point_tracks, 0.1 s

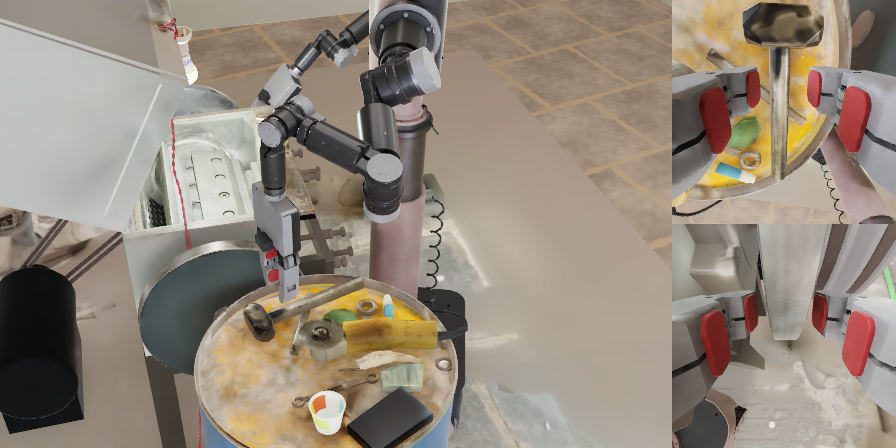R -304 -299 2784, -64 69 34, -23 -59 77, 62. L -127 147 1902, 0 79 62, -48 -54 69, 55. Base. Head 14 58. Camera 1378, 0 -79 -61
0: (266.7, 107.4, 2.743)
1: (246.7, 140.5, 2.752)
2: (243.0, 127.9, 2.816)
10: (277.8, 247.8, 1.828)
11: (273.1, 278.8, 1.928)
12: (287.4, 298.3, 1.876)
base: (0.000, 0.000, 0.000)
head: (0.246, 1.012)

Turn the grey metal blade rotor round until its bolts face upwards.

0: (267.3, 109.0, 2.747)
1: (247.0, 141.8, 2.756)
2: (243.3, 129.3, 2.819)
10: (277.8, 247.8, 1.828)
11: (273.2, 278.8, 1.928)
12: (287.3, 298.3, 1.876)
head: (0.244, 1.014)
